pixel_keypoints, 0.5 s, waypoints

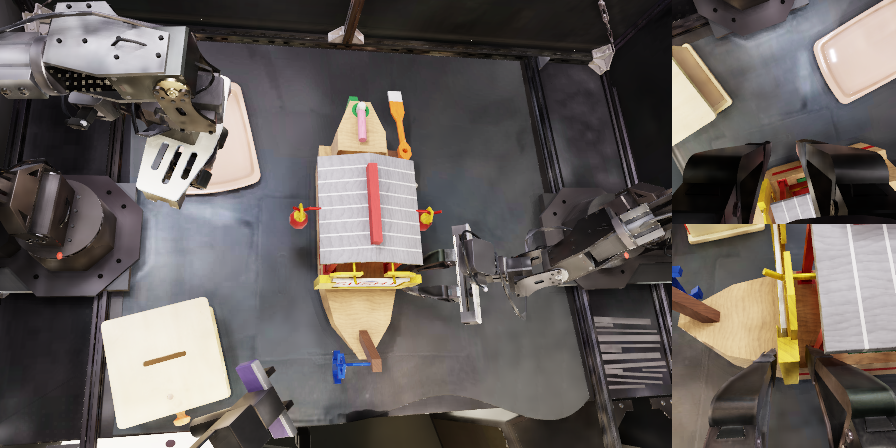R 117 90 799, -93 13 33, -2 -95 32, 22. L -163 -60 601, -19 30 94, 27 -90 34, 18. Camera 861, 18 -31 -93

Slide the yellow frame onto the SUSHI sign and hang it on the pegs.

R692558474613594475610551477 L359356500373404502360449499
